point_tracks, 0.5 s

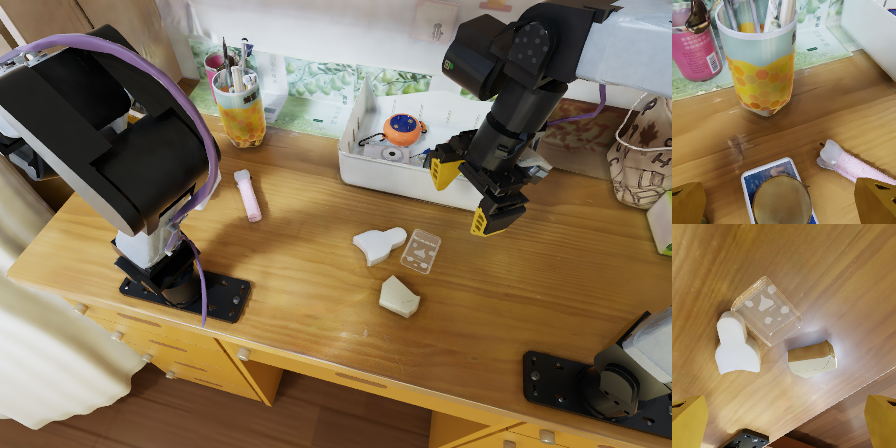R 172 -27 522, -18 64 75, 42 74 -53, 75. L -269 -136 600, 49 -31 81, 83 45 -33, 72. Camera 560, 1 -58 -82
0: (505.4, 133.0, 0.433)
1: (441.6, 181.1, 0.547)
2: (482.5, 229.9, 0.497)
10: (89.0, 149.3, 0.503)
11: (186.7, 149.2, 0.585)
12: (147.4, 127.5, 0.616)

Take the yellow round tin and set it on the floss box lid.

0: (505.4, 133.1, 0.433)
1: (441.5, 180.9, 0.548)
2: (482.6, 230.1, 0.497)
10: (85.2, 144.2, 0.495)
11: (184.7, 144.6, 0.578)
12: (144.6, 121.9, 0.607)
